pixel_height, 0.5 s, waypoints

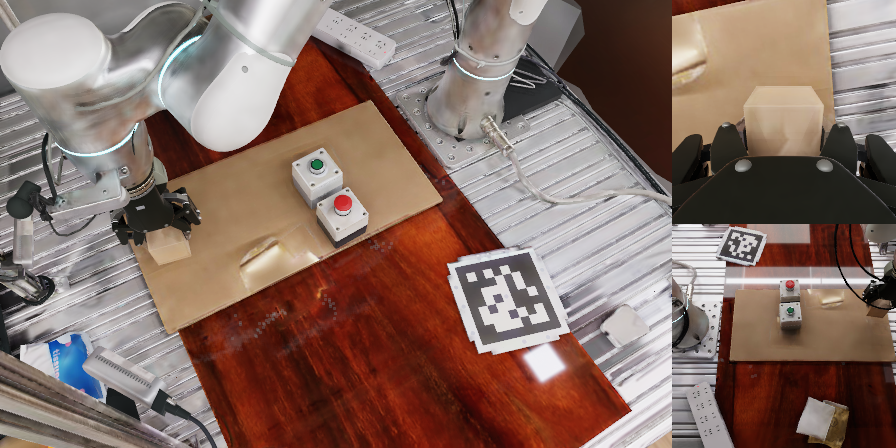R -265 794 382, 0 100 0, -95 0 -32, 58. Camera 893, 2 89 46, 100 -3 0

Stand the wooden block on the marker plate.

R174240105500499500459
